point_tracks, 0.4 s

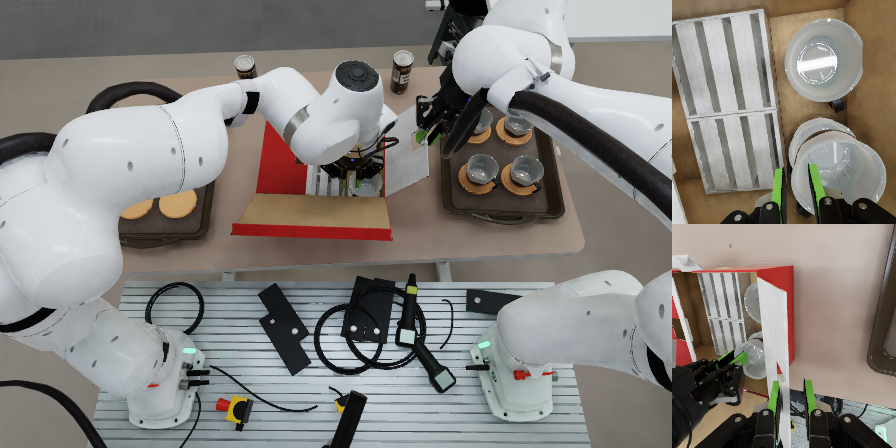R 190 -183 895, -34 48 81, 94 17 29, 25. L 35 -97 972, 1 42 91, 100 3 -2, 24. Camera 959, -1 -42 -91
0: (459.3, 95.4, 0.797)
1: (417.2, 134.2, 0.888)
2: (436.0, 139.2, 0.901)
10: (352.5, 151.2, 0.863)
11: (360.9, 181.6, 0.972)
12: (341.6, 181.1, 0.973)

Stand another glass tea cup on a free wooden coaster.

0: (459.3, 95.4, 0.797)
1: (417.3, 134.3, 0.888)
2: (435.9, 139.2, 0.901)
10: (352.1, 151.4, 0.864)
11: (355.2, 181.3, 0.973)
12: (346.5, 181.1, 0.974)
